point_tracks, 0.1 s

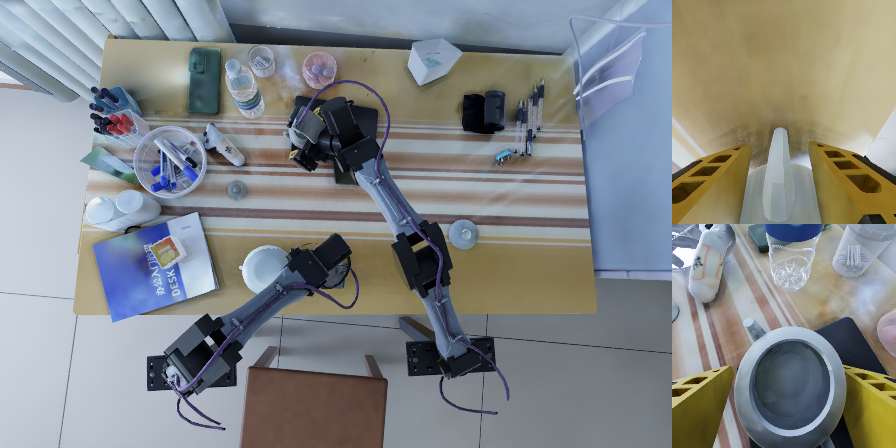R -76 -211 1159, -64 -24 73, 46 -88 11, 92. L -85 115 1147, -15 9 99, -7 99 -10, 51. Camera 1173, 1 -9 -100
0: (336.2, 141.9, 1.071)
1: (293.4, 156.5, 1.152)
2: (315.2, 116.3, 1.165)
10: (304.5, 272.9, 1.029)
11: (299.2, 287.3, 1.144)
12: (301.6, 257.4, 1.151)

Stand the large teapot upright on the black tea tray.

0: (336.2, 140.7, 1.065)
1: (293.1, 155.3, 1.147)
2: (315.1, 114.7, 1.159)
10: (305.0, 272.3, 1.030)
11: (300.1, 286.4, 1.145)
12: (302.4, 257.0, 1.152)
